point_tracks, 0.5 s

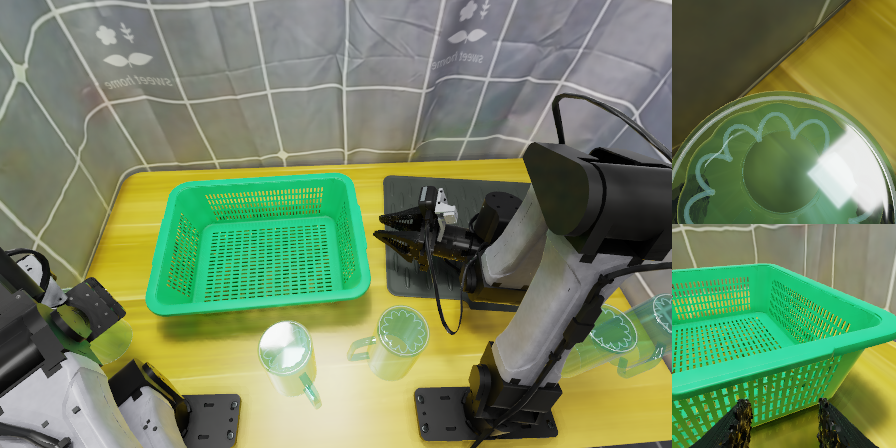R 84 6 612, -95 -21 21, 30 -76 58, 34. L -369 137 487, -49 12 86, 66 -60 46, 71. Camera 592, 2 -59 -81
0: (453.0, 242.6, 0.586)
1: (380.0, 239.3, 0.596)
2: (386.7, 216.0, 0.627)
10: (55.7, 334.6, 0.383)
11: (105.0, 298.8, 0.508)
12: (39.9, 346.2, 0.466)

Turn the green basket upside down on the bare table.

0: (453.1, 243.0, 0.588)
1: (380.8, 241.4, 0.618)
2: (387.1, 212.4, 0.607)
10: (49.0, 331.6, 0.372)
11: (108.0, 290.3, 0.501)
12: (24.4, 351.0, 0.449)
